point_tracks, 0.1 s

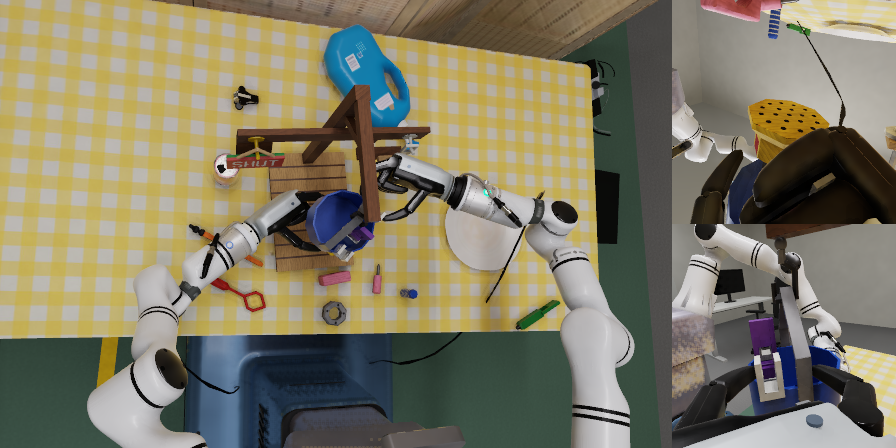R 64 -32 789, -73 63 -27, -65 -76 -2, 47, tips -7 67 135, -6 134 142, -14 89 85, -32 88 81, -51 93 79. L -21 8 906, 93 37 8, 32 -89 33, 71, tips 13 52 135, 14 140 143, 20 86 84, 37 87 77, 56 94 73. Camera 1032, 25 -9 -96
0: (424.3, 160.9, 0.821)
1: (387.9, 219.8, 0.790)
2: (361.5, 189.0, 0.789)
3: (-0.007, 0.067, 0.135)
4: (-0.006, 0.134, 0.142)
5: (-0.014, 0.089, 0.085)
6: (-0.032, 0.088, 0.081)
7: (-0.051, 0.093, 0.079)
10: (265.2, 205.0, 0.896)
11: (332.7, 207.3, 0.921)
12: (316.8, 250.3, 0.891)
13: (0.013, 0.052, 0.135)
14: (0.014, 0.140, 0.143)
15: (0.020, 0.086, 0.084)
16: (0.037, 0.087, 0.077)
17: (0.056, 0.094, 0.073)

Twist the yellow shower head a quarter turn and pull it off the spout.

0: (424.5, 160.8, 0.821)
1: (385.7, 217.1, 0.790)
2: (363.9, 191.5, 0.789)
3: (-0.007, 0.066, 0.135)
10: (272.4, 203.2, 0.901)
11: (339.9, 208.2, 0.925)
12: (320.3, 252.8, 0.893)
13: (0.013, 0.053, 0.135)
14: (0.015, 0.139, 0.143)
